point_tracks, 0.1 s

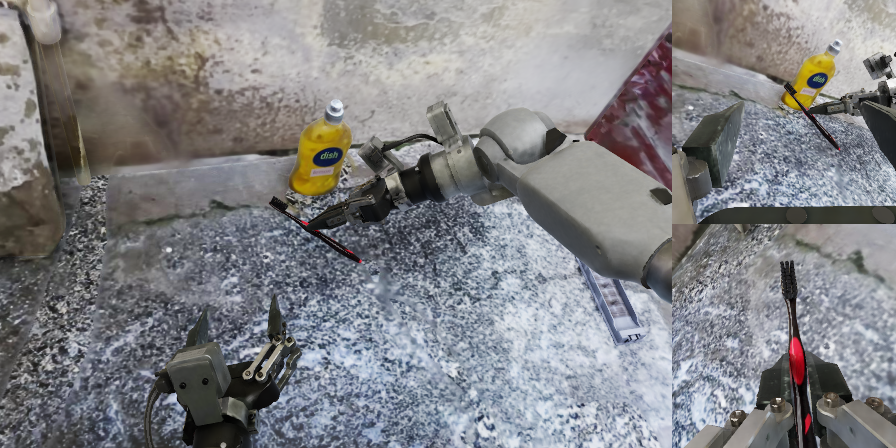R -32 1 897, -88 34 33, 15 -45 88, 12. L -100 88 657, -1 -66 75, 96 -22 -18, 75. Camera 844, 21 -54 -81
0: (390.2, 194.8, 0.858)
1: (311.5, 229.6, 0.883)
2: (315.5, 219.5, 0.911)
10: (226.4, 409.7, 0.567)
11: (283.0, 299.6, 0.649)
12: (198.2, 317.2, 0.665)

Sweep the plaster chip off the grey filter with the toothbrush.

0: (402.2, 196.5, 0.863)
1: (320.4, 223.2, 0.884)
2: (323.0, 218.8, 0.903)
10: (249.8, 403.1, 0.578)
11: (299.6, 293.4, 0.657)
12: (225.8, 314.8, 0.680)
